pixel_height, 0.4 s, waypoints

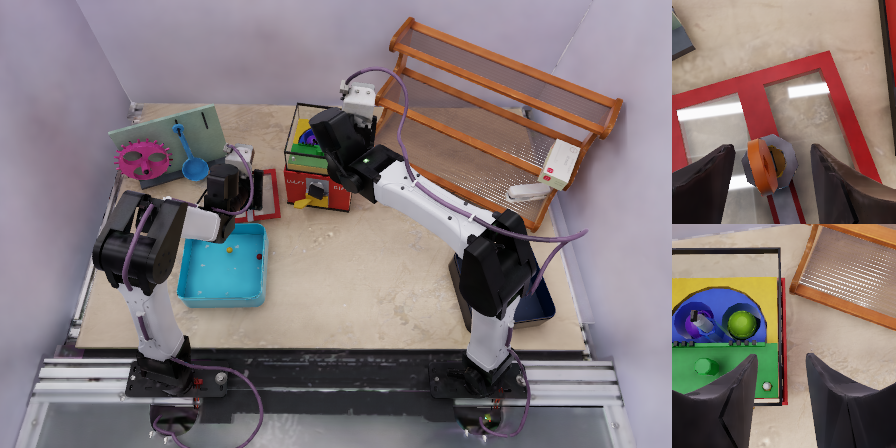R 49 727 600, 14 43 89, 99 0 -15, 37. L -205 930 611, 13 50 86, 99 0 -15, 57. Camera 963, 2 88 48, 100 -2 0

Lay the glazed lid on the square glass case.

R353141236500500500501 L248189033500502500496
